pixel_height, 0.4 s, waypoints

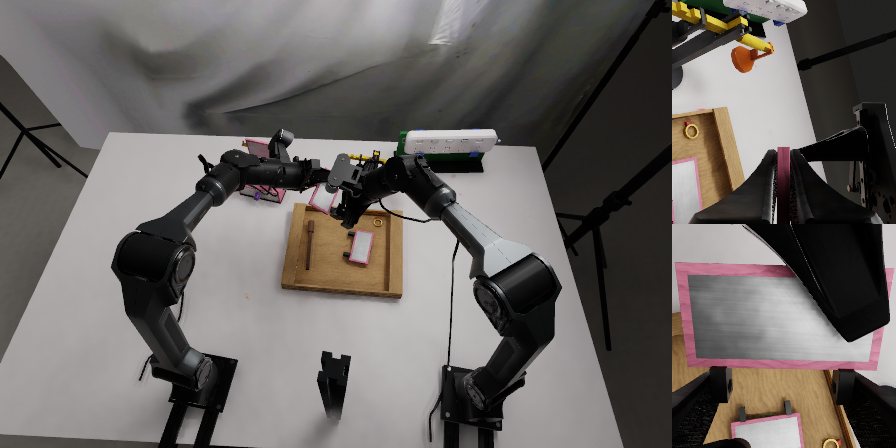R 14 707 479, -49 83 28, 34 -11 93, 73. L -16 678 522, 88 40 25, 47 -84 -29, 6. Camera 930, 0 86 51, 100 0 0

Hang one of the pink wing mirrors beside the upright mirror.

R342200223499500500512 L329177253500500499494
